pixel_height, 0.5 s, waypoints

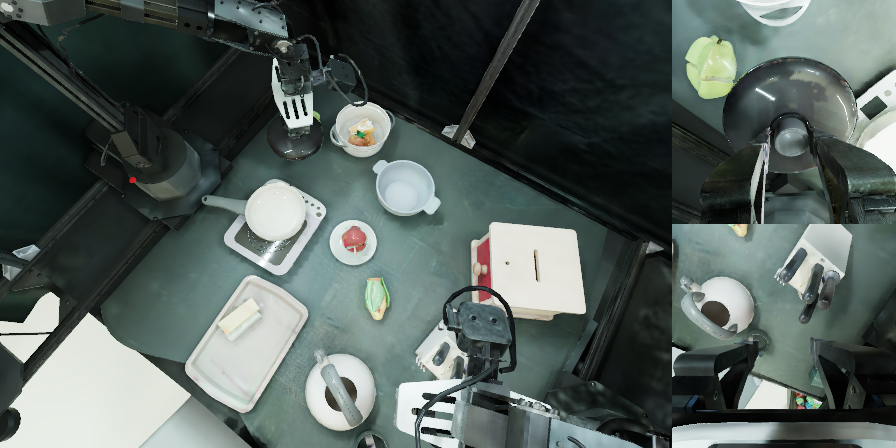R 134 503 -62, 1 100 0, 99 -1 -15, 47. L -84 616 432, 0 100 0, 23 0 -97, 26. Camera 730, 0 94 35, 100 0 0

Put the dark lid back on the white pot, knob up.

R445411226500500500499 L346102148499501498474
